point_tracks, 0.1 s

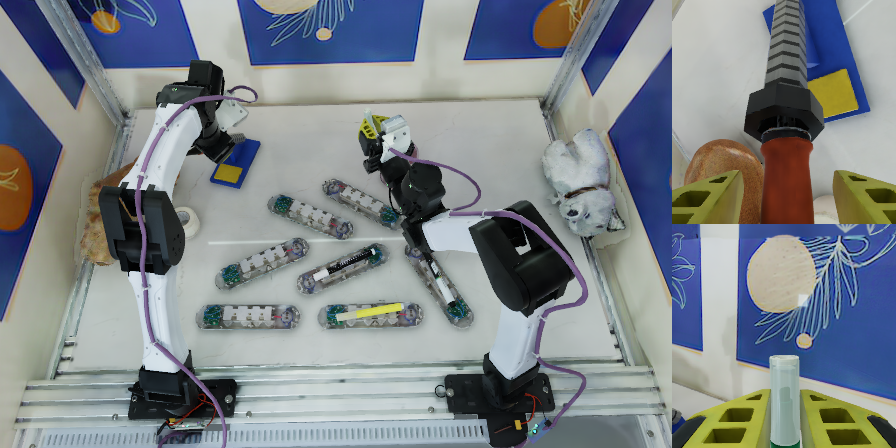R 67 -200 914, -43 -87 24, 90 -41 12, 14. L -278 -176 1034, -16 12 98, 75 66 4, 45. Camera 956, -2 -50 -86
0: (398.2, 173.8, 0.885)
1: (362.4, 125.4, 0.912)
2: (377.7, 118.8, 0.916)
10: (204.1, 127.7, 0.916)
11: (221.8, 154.7, 1.035)
12: (199.6, 135.2, 1.033)

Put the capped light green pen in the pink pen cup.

0: (413.0, 168.2, 0.890)
1: (386.5, 112.3, 0.899)
2: (396.0, 109.3, 0.902)
10: (203.7, 128.1, 0.917)
11: (221.6, 155.4, 1.036)
12: (199.1, 135.6, 1.033)
